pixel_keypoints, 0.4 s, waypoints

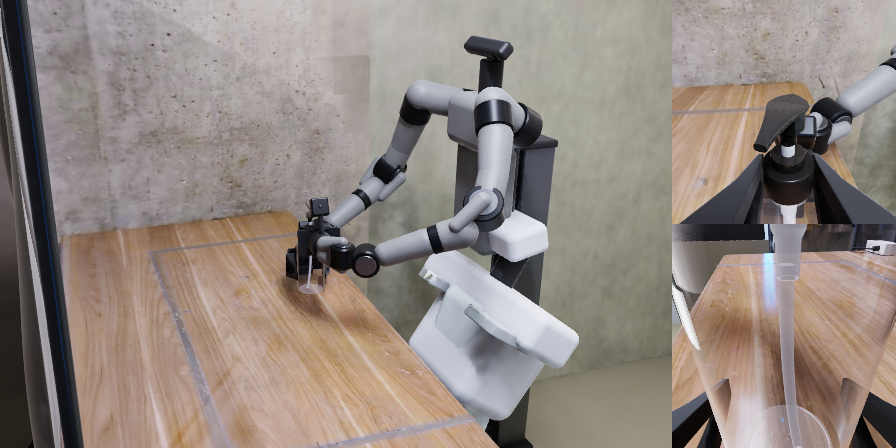R -63 130 1881, 17 44 -88, -99 6 -16, 69. L -63 14 1835, -26 -32 91, 96 -8 25, 29. Camera 820, 0 -94 -34

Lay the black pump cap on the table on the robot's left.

R470543500490575499460578501 L488532502481506501466509501
